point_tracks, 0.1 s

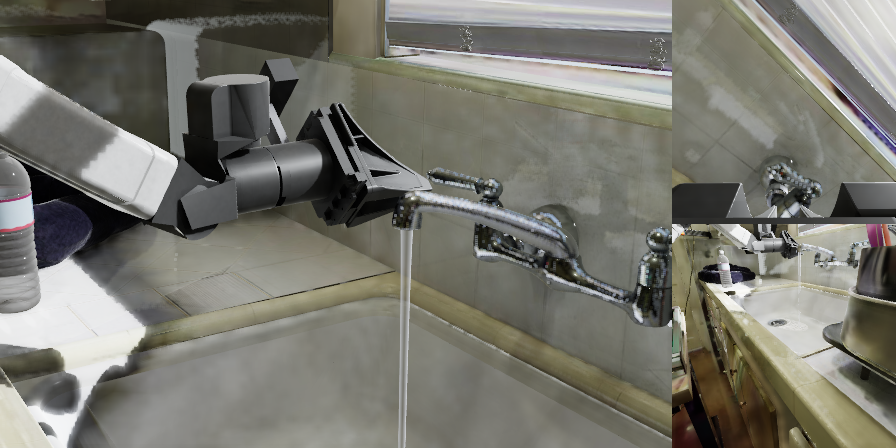R 77 -30 908, 85 -18 49, 35 -50 -79, 20. Camera 412, 0 -96 -29
0: (307.8, 213.6, 0.848)
1: (406.3, 203.3, 0.923)
2: (423.5, 181.7, 0.892)

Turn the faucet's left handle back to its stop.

0: (318.5, 210.3, 0.855)
1: (415.3, 199.8, 0.930)
2: (433.1, 177.8, 0.897)
